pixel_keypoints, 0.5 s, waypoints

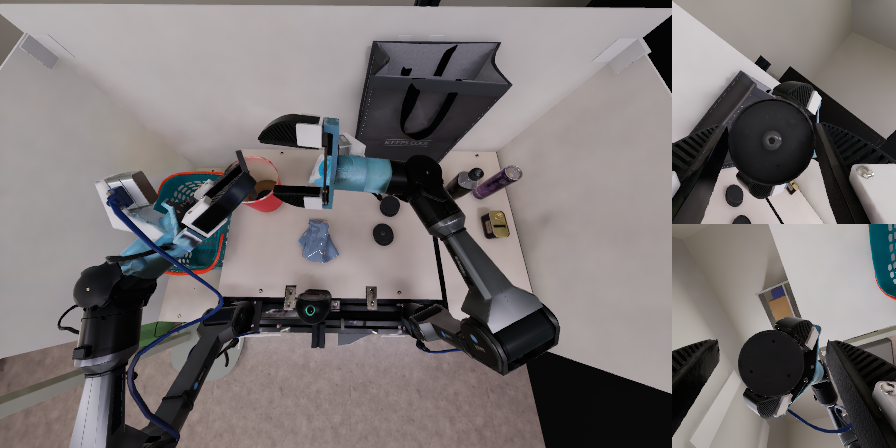R -105 -96 320, -100 -8 -3, -8 62 78, 93. L -146 -75 295, 73 -68 6, 46 41 -79, 72. Camera 690, 0 -28 -96

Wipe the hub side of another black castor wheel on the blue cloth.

R504428477424366470439458487 L346507494408436523405422475
